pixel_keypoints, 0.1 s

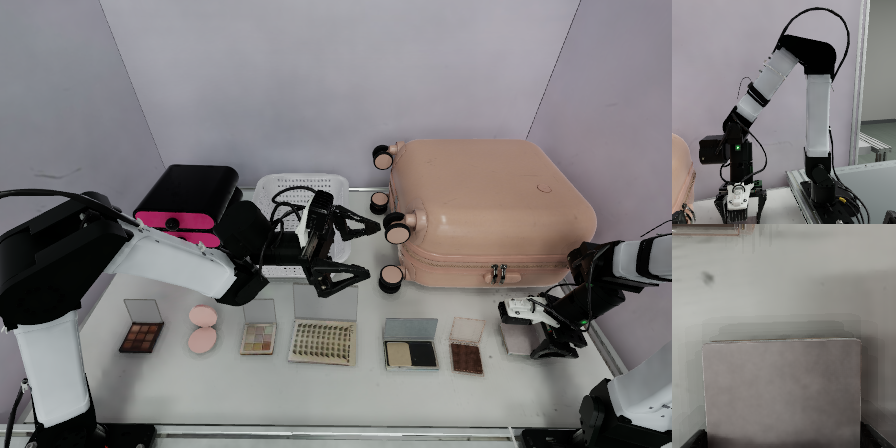R 408 239 717, -34 68 66, 11 -66 74, 69. L 48 37 515, 94 -2 -34, -25 65 -72, 91. Camera 682, 0 -75 -67

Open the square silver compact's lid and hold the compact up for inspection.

R742597438691658475686607454 L460536500524581497538500503
